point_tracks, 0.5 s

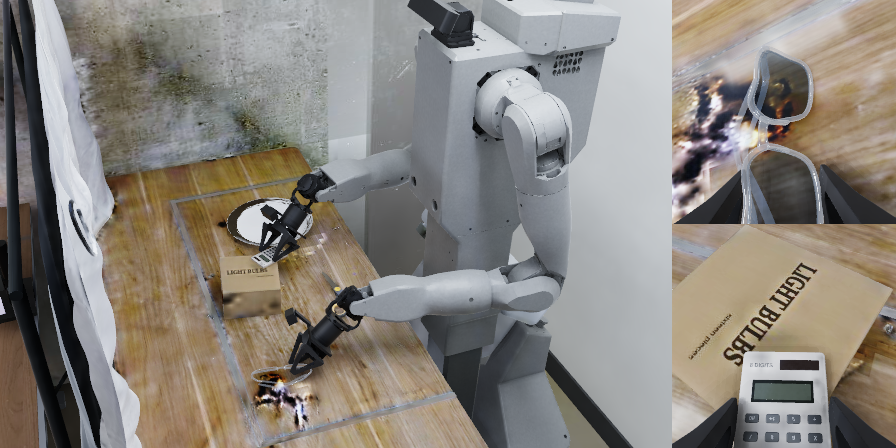R -179 77 2072, -56 83 -5, -67 -42 62, 54. L -99 337 1837, -68 73 12, -10 -25 96, 44. Camera 1337, 0 -83 -56
0: (294.6, 215.7, 2.077)
1: (277.9, 258.8, 2.049)
2: (261.0, 246.6, 2.095)
10: (328.5, 329.7, 1.823)
11: (293.9, 359.9, 1.868)
12: (295.0, 371.2, 1.807)

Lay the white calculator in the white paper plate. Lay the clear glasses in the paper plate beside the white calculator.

0: (294.7, 204.4, 2.055)
1: (277.3, 247.4, 2.028)
2: (261.2, 236.0, 2.071)
10: (328.3, 308.7, 1.789)
11: (293.0, 340.3, 1.831)
12: (293.9, 350.3, 1.775)
